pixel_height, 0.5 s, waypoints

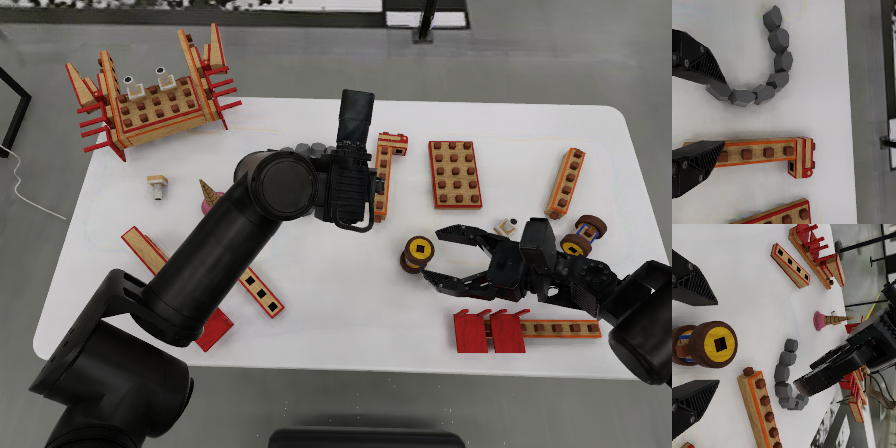R 167 661 222, -78 50 37, 43 0 90, 73. L 31 646 359, 7 86 50, 99 0 -13, 57. Camera 740, 0 92 39, 100 0 0

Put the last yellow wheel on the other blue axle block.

R419250066500499499501 L352182093500500500499
